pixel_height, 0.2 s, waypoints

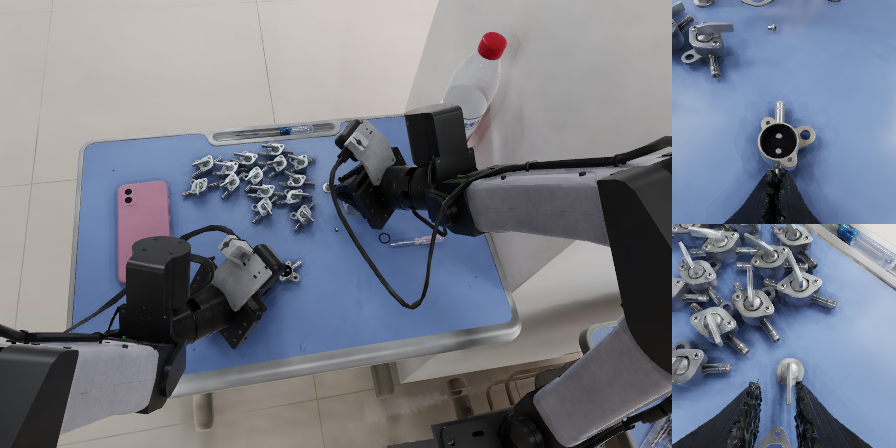R 63 599 362, -64 67 37, 54 5 84, 20. L -37 620 218, 63 56 53, 65 -1 -76, 4. Camera 634, 8 89 45, 100 -9 0

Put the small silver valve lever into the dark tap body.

R343180045507501502499 L269283014500500500496
